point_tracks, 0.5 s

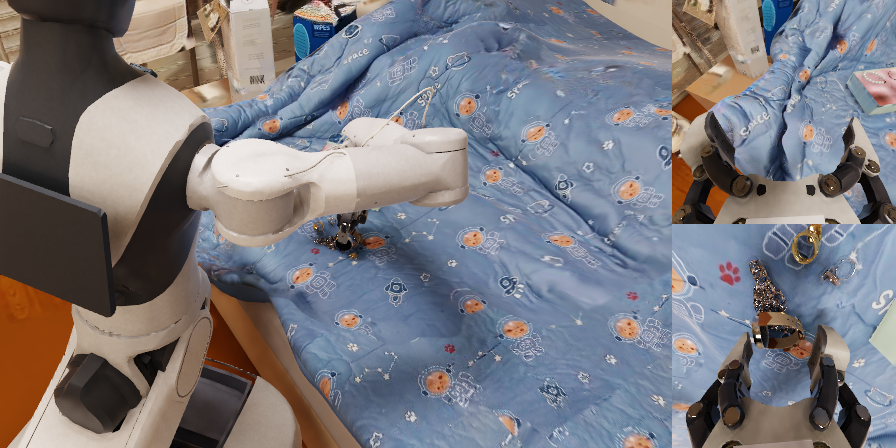R 27 15 1463, -13 70 71, 34 -64 69, 66. L -376 -265 1516, 52 -37 77, 85 33 -41, 126. Camera 1041, 0 -74 -67
0: (356.2, 191.9, 1.378)
1: (341.7, 243.4, 1.433)
2: (354.2, 218.6, 1.493)
10: (136.3, 123.5, 1.424)
11: (199.0, 118.9, 1.486)
12: (152.3, 102.6, 1.546)

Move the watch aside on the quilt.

0: (356.2, 197.1, 1.386)
1: (343.7, 244.1, 1.450)
2: (352.5, 227.1, 1.491)
